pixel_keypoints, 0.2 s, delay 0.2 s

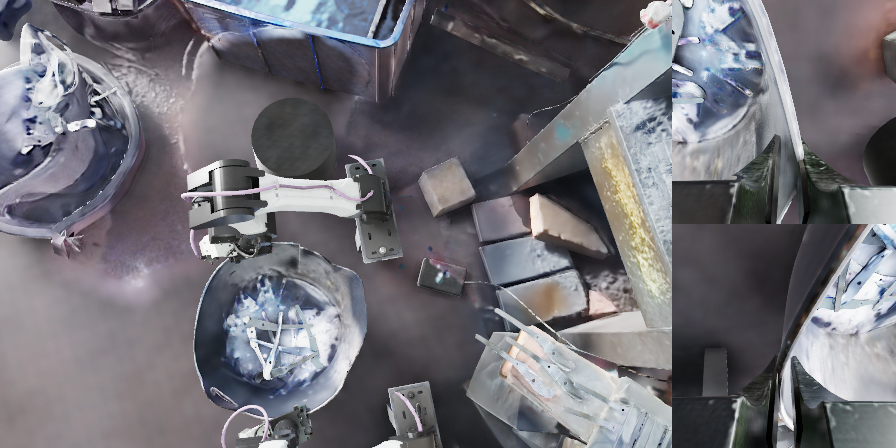R -81 447 1333, -5 -3 100, -38 -93 -4, 8. L -193 65 1380, -29 36 89, -31 -91 27, 11. Camera 1571, 0 -19 -98

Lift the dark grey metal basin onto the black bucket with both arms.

R461811441465785446461774446 L422500443412521446413533449
